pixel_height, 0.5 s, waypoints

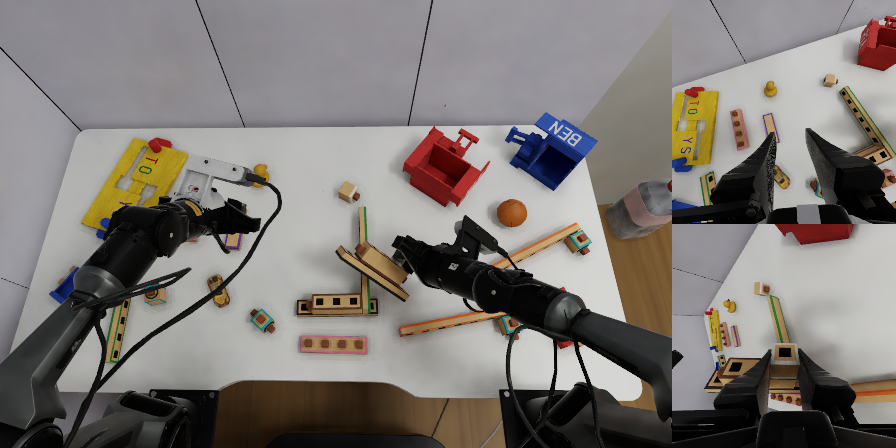R 100 727 249, -45 76 47, 72 62 -31, 31. L -207 656 320, 18 82 54, 96 -4 -27, 39. Camera 854, -3 92 40, 100 4 0

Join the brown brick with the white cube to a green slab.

R372253173552466499469 L294260239494555488500
